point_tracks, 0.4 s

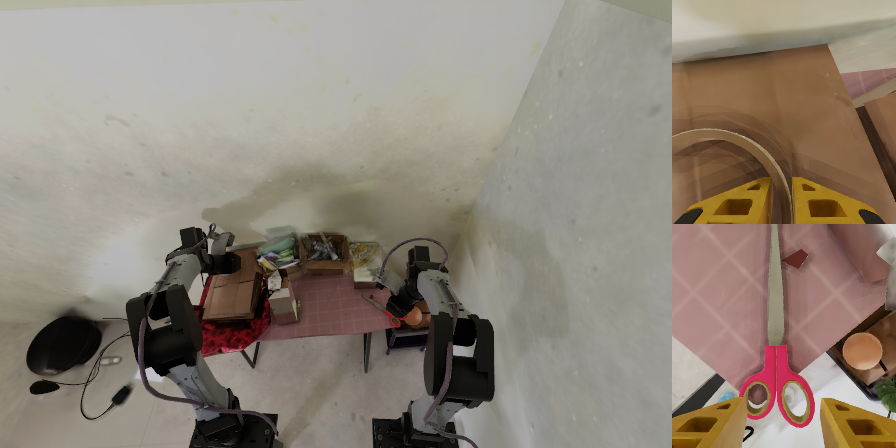R 186 248 865, -22 53 82, 60 -59 54, 36. L -336 132 938, 32 12 94, 95 -10 -31, 8. Camera 879, -2 -67 -74
0: (413.2, 291.0, 0.766)
1: (391.3, 310.5, 0.849)
2: (400.0, 297.0, 0.880)
10: (210.1, 263.5, 0.825)
11: (240.2, 262.9, 0.933)
12: (233.2, 263.4, 0.942)

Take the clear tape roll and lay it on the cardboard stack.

0: (413.2, 291.4, 0.765)
1: (391.2, 310.9, 0.848)
2: (399.9, 297.4, 0.879)
10: (209.9, 263.0, 0.824)
11: (242.4, 262.1, 0.930)
12: (230.4, 262.8, 0.945)
